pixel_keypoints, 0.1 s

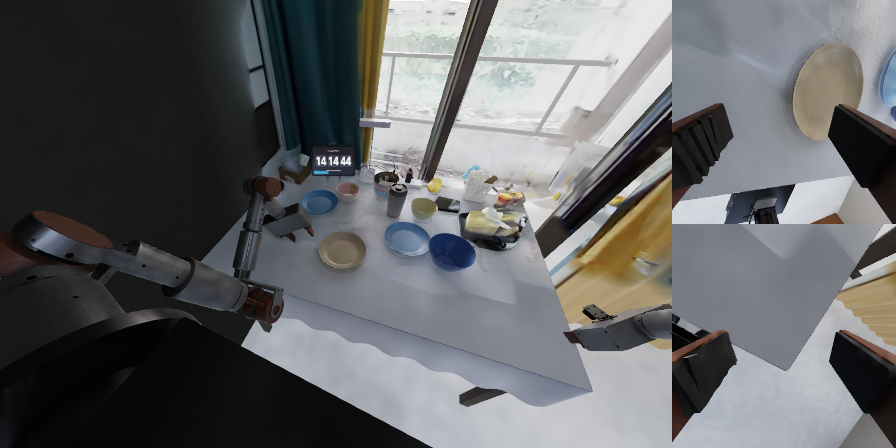R 624 268 569, 13 48 87, 95 -32 3, 72. L -130 43 879, 40 53 75, 91 -30 -28, 72. Base. Head 23 45. Camera 766, -1 -71 -71

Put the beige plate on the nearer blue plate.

R796654500732670500765651500 L453494523482513504463526514 B500500500
